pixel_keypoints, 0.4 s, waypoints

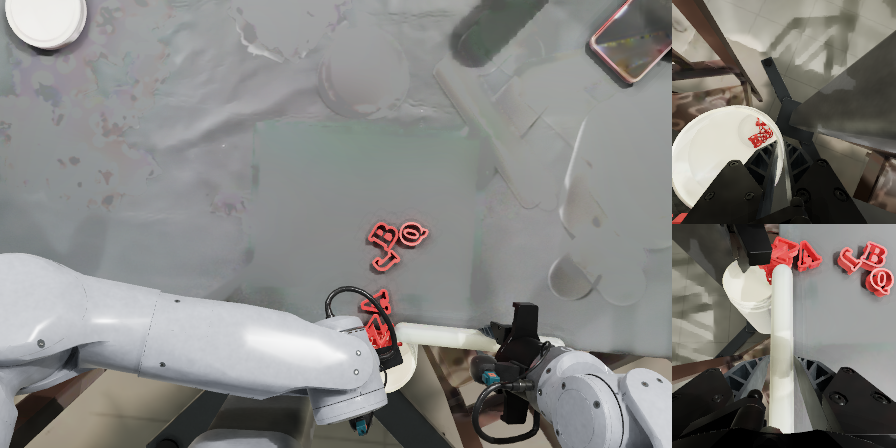R 191 154 802, -27 -11 96, 9 -99 -9, 26. L 21 203 882, 9 22 97, -95 30 2, 5. Camera 819, -5 9 -99

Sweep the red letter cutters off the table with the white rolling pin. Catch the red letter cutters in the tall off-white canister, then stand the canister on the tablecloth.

R712669492655641491656619494 L508712500507714500521708500
